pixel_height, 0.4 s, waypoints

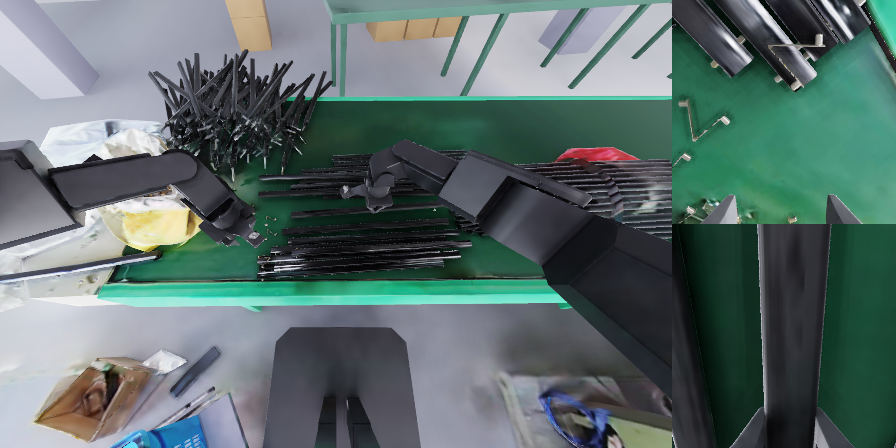R 121 555 380, 3 100 0, -7 1 100, 19. L -235 480 244, 1 100 1, -59 2 -81, 39. Base. Camera 586, 0 87 50, 100 0 0

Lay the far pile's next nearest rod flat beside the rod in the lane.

R369212024499499501481 L242236105499499501501 B500500500
